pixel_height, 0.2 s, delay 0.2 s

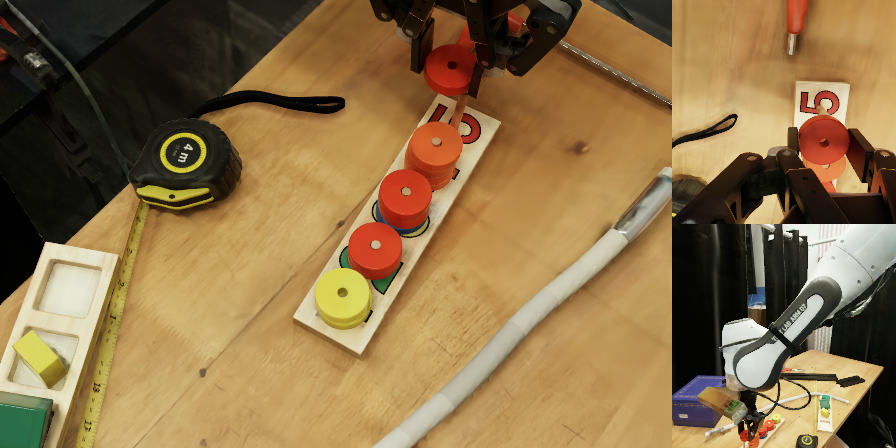R 78 478 370, 2 100 1, 88 -1 -48, 36. Camera 568, 0 89 46, 100 0 0

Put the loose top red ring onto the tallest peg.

R464077081499503503464
